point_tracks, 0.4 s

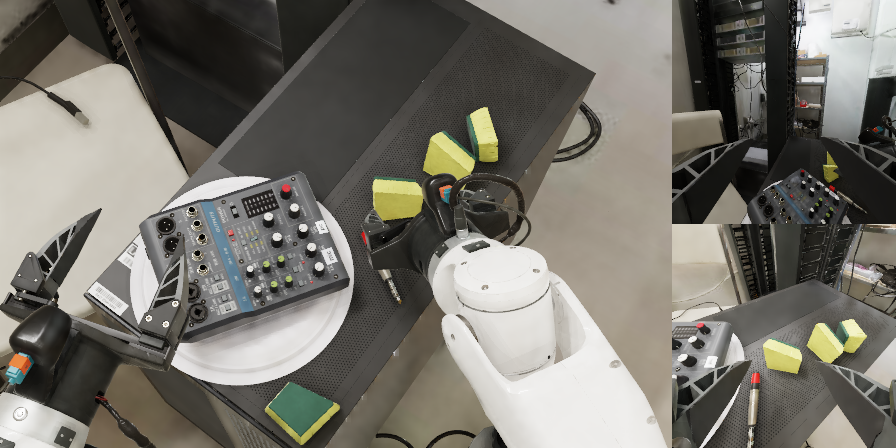R 86 -13 929, -23 -39 89, 95 -28 13, 79. L -173 14 715, 33 -85 40, 94 28 -19, 79. Camera 902, 0 -43 -90
0: (451.3, 258.1, 0.822)
1: (370.7, 225.1, 0.923)
2: (454.7, 200.2, 0.936)
10: (69.3, 370.4, 0.667)
11: (186.7, 257.4, 0.706)
12: (82.8, 224.9, 0.725)

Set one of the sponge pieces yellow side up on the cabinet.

0: (437.6, 250.3, 0.859)
1: (361.8, 219.8, 0.960)
2: (442.6, 195.2, 0.972)
